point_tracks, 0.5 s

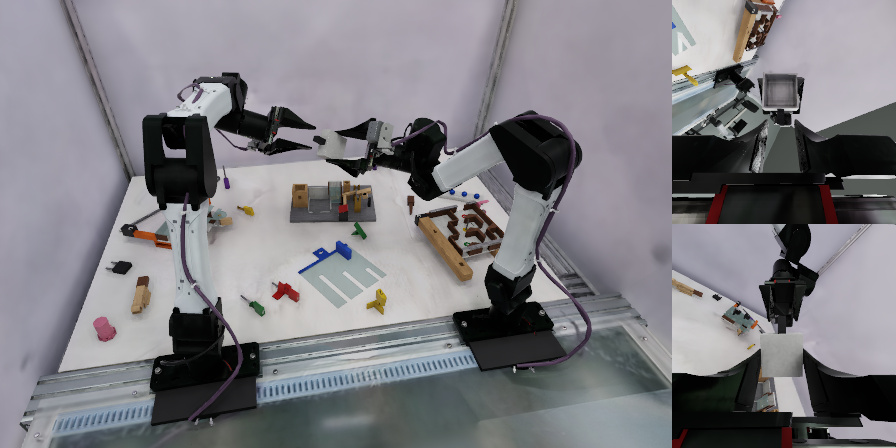R -2 -174 923, -97 -22 -6, 21 -97 8, 60. L -65 -190 903, 92 22 33, 20 -97 9, 40. Camera 727, 0 -77 -63
0: (386.7, 159.0, 0.930)
1: (331.5, 164.0, 0.919)
2: (339.1, 129.8, 0.926)
10: (253.1, 121.3, 0.862)
11: (309.4, 125.1, 0.905)
12: (303.7, 151.0, 0.900)

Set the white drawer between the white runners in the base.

0: (386.7, 159.0, 0.930)
1: (333.4, 155.3, 0.921)
2: (337.2, 138.5, 0.924)
10: (252.8, 122.2, 0.860)
11: (309.2, 126.0, 0.903)
12: (303.6, 151.7, 0.898)
